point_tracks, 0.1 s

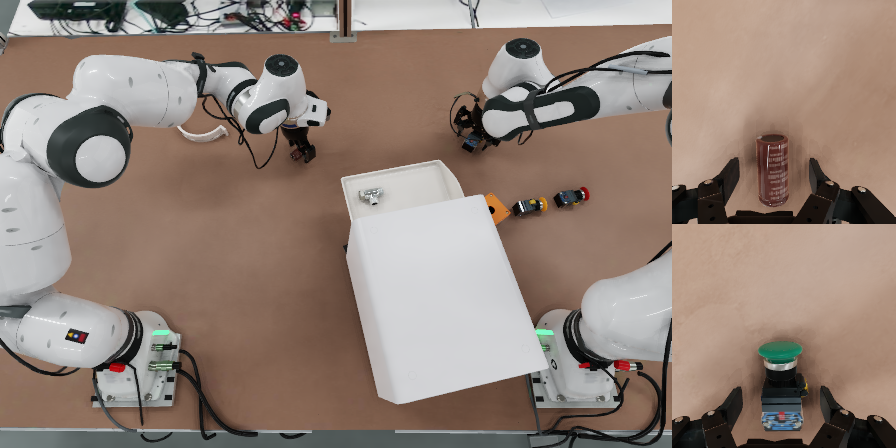R 400 -245 1166, 2 36 93, 81 54 -23, 78. L -105 -213 1168, 3 36 93, 62 72 -30, 70. Camera 1035, -2 -35 -94
0: (485.5, 115.7, 1.054)
1: (457.4, 132.4, 1.177)
2: (486.9, 149.0, 1.155)
10: (295.2, 128.0, 1.056)
11: (309.7, 162.1, 1.155)
12: (291.5, 141.6, 1.182)

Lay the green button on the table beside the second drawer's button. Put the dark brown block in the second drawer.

0: (485.4, 115.7, 1.054)
1: (457.3, 132.4, 1.177)
2: (486.9, 149.0, 1.155)
10: (296.6, 127.7, 1.059)
11: (310.6, 161.2, 1.159)
12: (292.1, 141.0, 1.184)
